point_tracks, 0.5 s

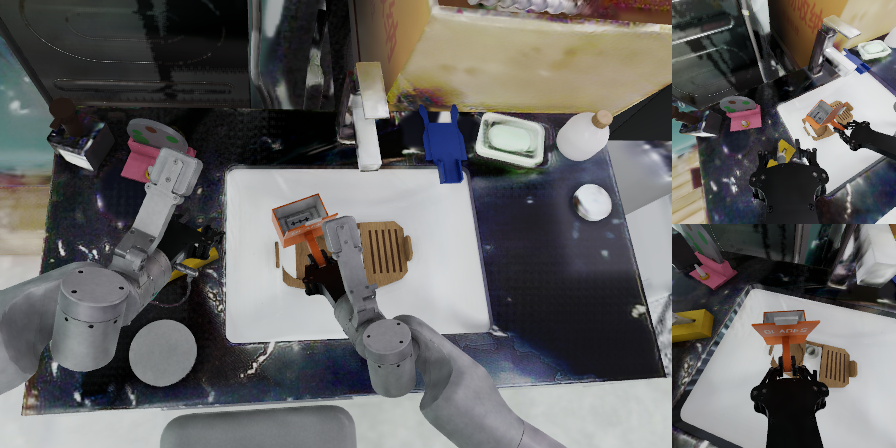R -27 59 892, -38 -43 82, 91 -33 24, 14. L -193 -3 753, 16 -37 91, 93 37 -1, 30. Camera 1012, 13 -34 -93
0: (348.2, 300.6, 0.793)
1: (309.4, 263.8, 0.887)
2: (328.7, 256.6, 0.896)
10: (155.4, 260.0, 0.644)
11: (212.5, 228.9, 0.753)
12: (178.5, 215.4, 0.754)

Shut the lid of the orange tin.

0: (348.2, 300.7, 0.793)
1: (313.5, 262.4, 0.889)
2: (324.8, 258.1, 0.894)
10: (194.6, 238.2, 0.659)
11: (251.6, 212.0, 0.763)
12: (231.6, 199.2, 0.766)
